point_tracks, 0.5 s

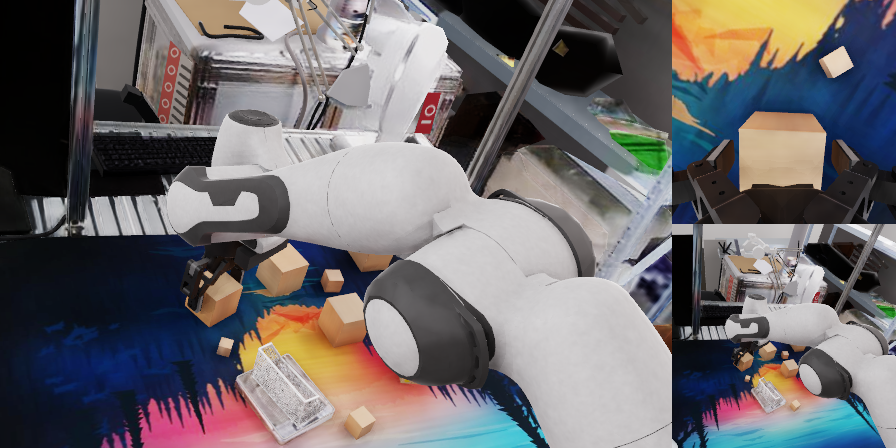R -194 112 1118, -26 78 57, -58 35 -74, 85. Camera 822, 29 -77 -57
0: (227.9, 236.6, 1.050)
1: (237.7, 280.4, 1.157)
2: (191.7, 308.3, 1.080)

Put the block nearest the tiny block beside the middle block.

0: (228.9, 235.3, 1.051)
1: (237.6, 279.2, 1.158)
2: (191.5, 306.2, 1.081)
